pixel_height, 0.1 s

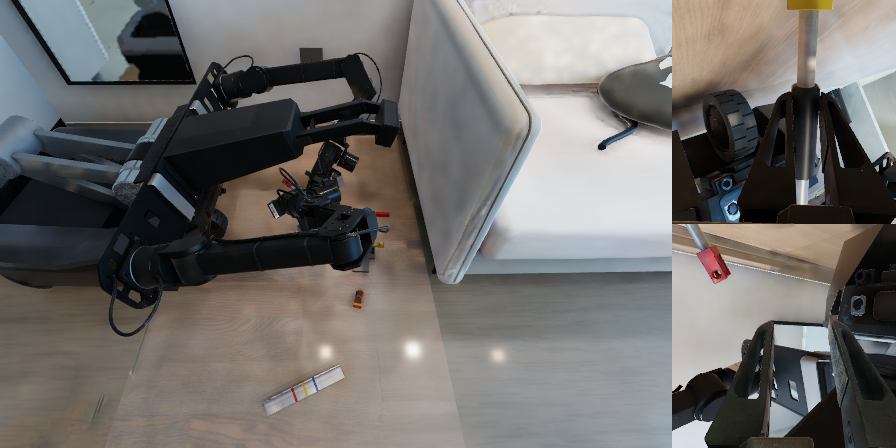R -159 717 644, -47 59 66, -79 6 -61, 31. L -91 849 769, -45 64 -62, 51 -39 -77, 15. Camera 980, 1 79 61, 100 -1 0

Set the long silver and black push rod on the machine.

R279199263501501499500 L295203162477510511485
